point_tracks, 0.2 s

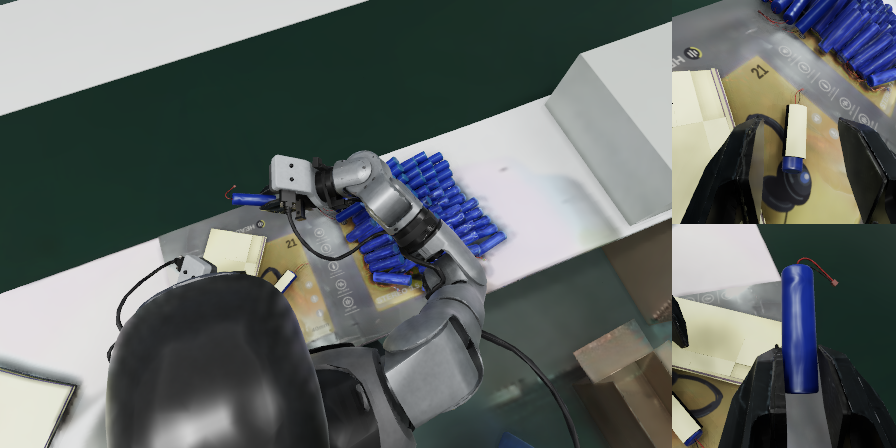R -110 -38 681, -88 18 44, -6 -96 26, 18. L -140 93 699, 65 -41 64, 76 32 -56, 42. Camera 764, -2 -37 -93
0: (332.7, 183.7, 0.627)
1: (266.6, 211.8, 0.676)
2: (266.2, 188.9, 0.686)
10: (185.3, 322.6, 0.621)
11: (262.4, 289.2, 0.681)
12: (237.7, 274.1, 0.716)

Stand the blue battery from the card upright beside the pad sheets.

0: (317.2, 191.0, 0.626)
1: (252.4, 213.2, 0.677)
2: (252.3, 201.1, 0.683)
10: (164.1, 318.0, 0.621)
11: (243.2, 279.2, 0.665)
12: (221.9, 267.1, 0.708)
